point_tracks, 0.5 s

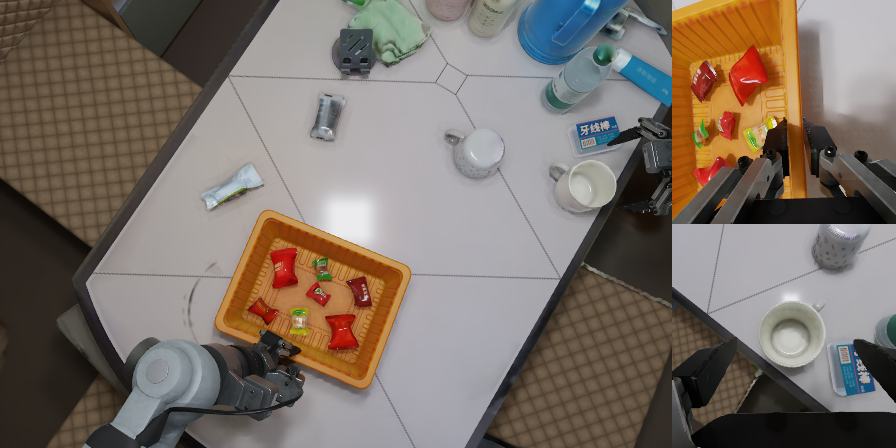R 435 -74 1014, -48 16 86, -10 -99 13, 100. L -66 204 1008, 37 6 93, -37 92 9, 12. Camera 1110, 2 -13 -99
0: (684.9, 157.5, 0.911)
1: (618.4, 214.4, 1.006)
2: (606.5, 139.6, 1.022)
10: (256.6, 364.9, 0.897)
11: (290.2, 363.6, 1.010)
12: (297.8, 344.8, 1.007)

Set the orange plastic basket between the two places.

0: (685.0, 157.4, 0.911)
1: (618.6, 214.4, 1.006)
2: (606.5, 139.6, 1.022)
10: (285.4, 319.7, 0.910)
11: (316.6, 319.9, 1.022)
12: (321.3, 308.4, 1.021)
